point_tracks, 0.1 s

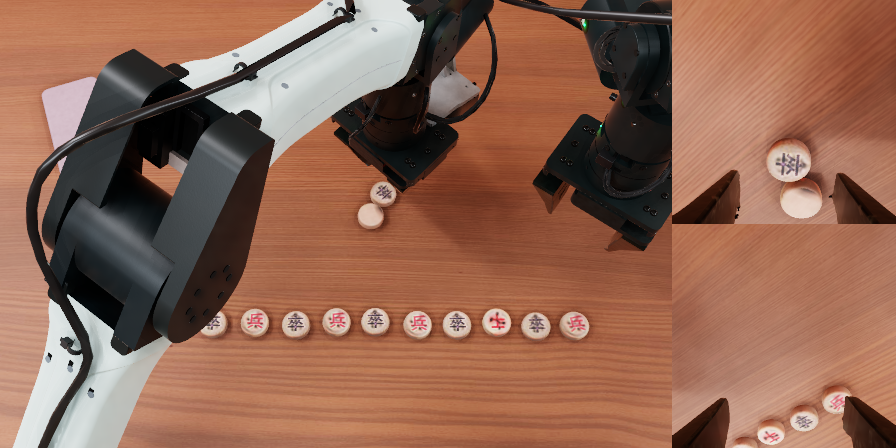R 228 -4 696, 0 45 89, 80 54 -27, 58. L 55 -56 763, 4 39 92, 71 64 -30, 41. Camera 707, 0 -44 -90
0: (632.0, 148.1, 0.589)
1: (549.3, 196.6, 0.706)
2: (624.7, 242.5, 0.685)
10: (395.2, 104.1, 0.652)
11: (413.9, 187.2, 0.753)
12: (369.0, 149.1, 0.772)

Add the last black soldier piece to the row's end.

0: (631.9, 148.1, 0.589)
1: (549.0, 196.4, 0.707)
2: (625.3, 242.8, 0.685)
10: (395.1, 112.2, 0.665)
11: (412.9, 195.6, 0.765)
12: (368.1, 157.7, 0.784)
